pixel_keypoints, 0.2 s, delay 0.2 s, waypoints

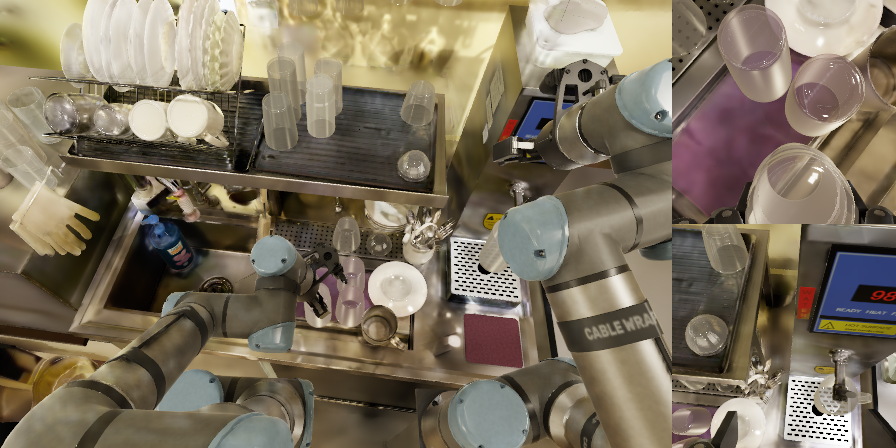R 325 -108 704, 1 5 100, 100 3 -1, 88. L -46 178 991, 21 40 89, 53 72 -45, 61. Camera 1090, 1 -53 -85

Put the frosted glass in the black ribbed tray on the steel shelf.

L467590496486620506476600488
